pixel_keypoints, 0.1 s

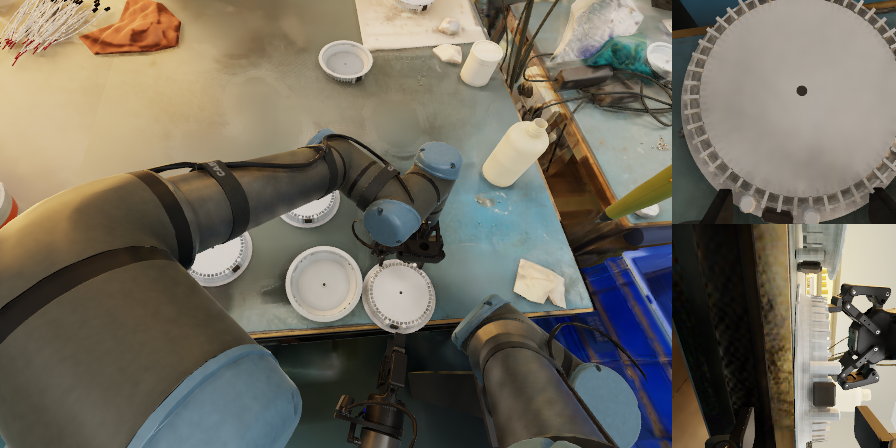R 129 248 688, 25 -83 50, 7 -50 -86, 68. L 150 96 754, -7 66 74, -100 -8 -2, 87. Camera 731, 5 -42 -91

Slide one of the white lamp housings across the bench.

R550764500555677504565665496 L577521485543567487585571487
